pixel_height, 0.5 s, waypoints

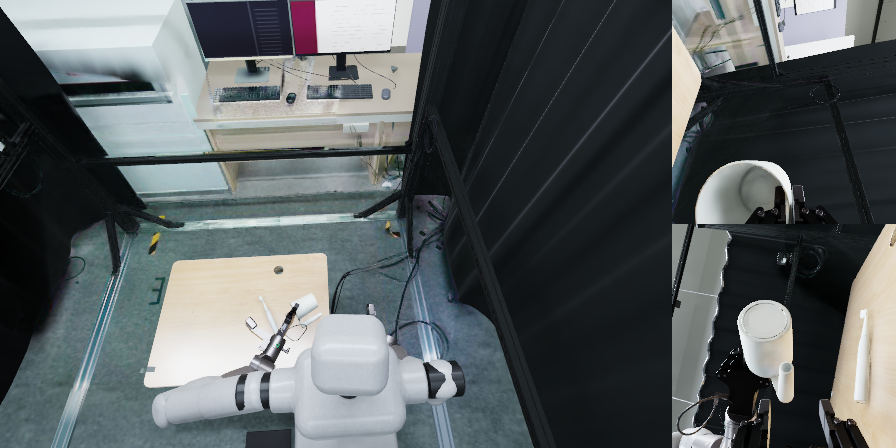R -39 1379 435, -92 -23 31, -18 97 19, 43. L -174 1280 472, 42 5 91, 14 -99 -1, 6. Camera 1499, -1 83 56, 100 1 0

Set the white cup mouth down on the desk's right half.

R317317140496498496499 L297306219500500500494
